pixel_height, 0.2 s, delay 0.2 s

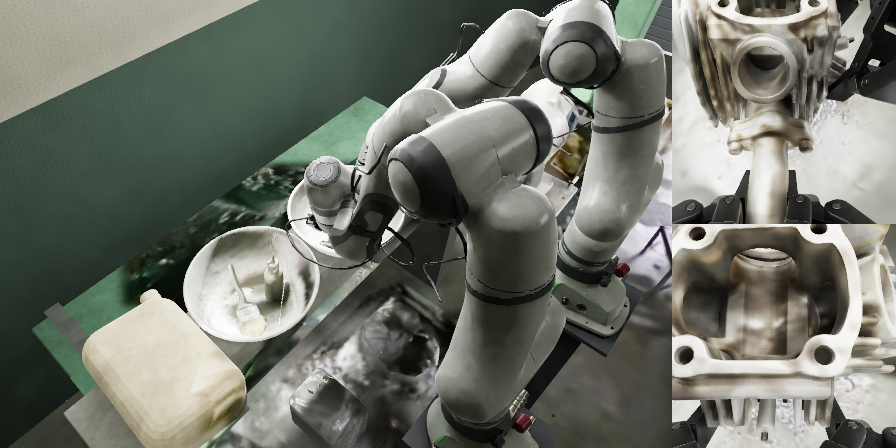R 77 1023 923, -42 90 -12, 22 23 95, 76. L -1 991 822, 8 94 34, 98 -1 -22, 26. Camera 1070, 0 76 65, 100 0 0

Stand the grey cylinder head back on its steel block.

R366208071488500502460 L338226111489498495474
